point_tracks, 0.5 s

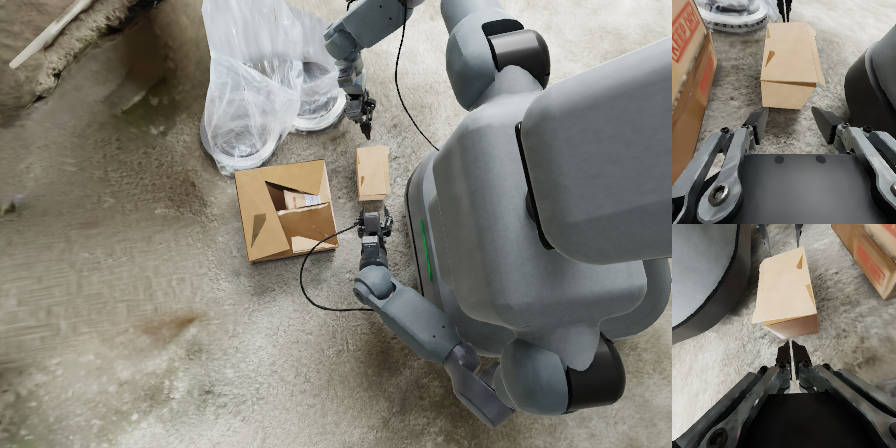R 99 -264 1317, 28 73 63, -95 9 31, 5. L 115 -47 1292, 7 -68 73, 98 -8 -17, 61. Camera 1333, 0 -15 -99
0: (359.1, 101.3, 1.241)
1: (372.6, 136.5, 1.313)
2: (364.7, 137.7, 1.320)
10: (374.2, 236.3, 1.205)
11: (387.9, 207.0, 1.286)
12: (361.0, 209.3, 1.299)

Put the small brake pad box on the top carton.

0: (358.7, 112.8, 1.262)
1: (372.4, 146.8, 1.332)
2: (364.6, 148.0, 1.341)
10: (372.1, 231.5, 1.236)
11: (385.6, 200.9, 1.310)
12: (359.3, 203.3, 1.324)
